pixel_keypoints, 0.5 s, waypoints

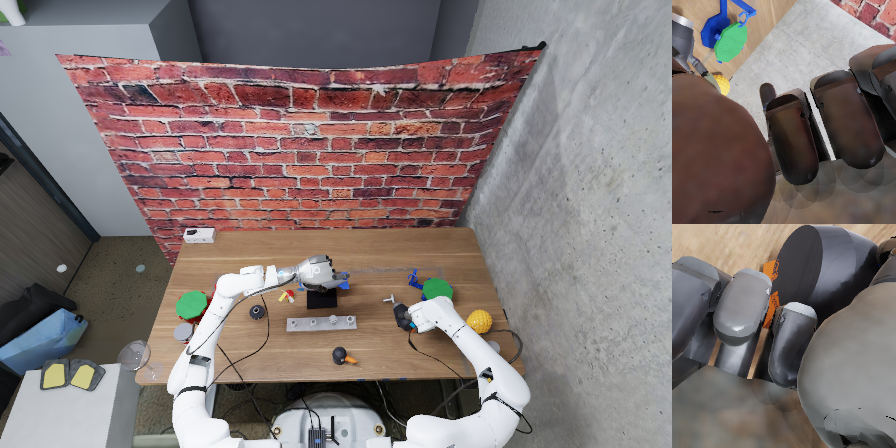R 276 381 1344, -52 57 63, -84 -24 -48, 65, tips -75 -127 230, -71 -211 230, -30 -140 134, -6 -137 140, 10 -146 127. L -9 190 1161, 31 18 94, 81 -56 -16, 76, tips -70 128 219, -71 219 219, -28 154 120, -7 157 116, 12 162 110. Camera 1339, -1 -65 -76

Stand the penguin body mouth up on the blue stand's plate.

R588623497569641488562639502t500501500i500500500m500500500l500500500 L480577486506565486482592487t500500500i500499500m500500500
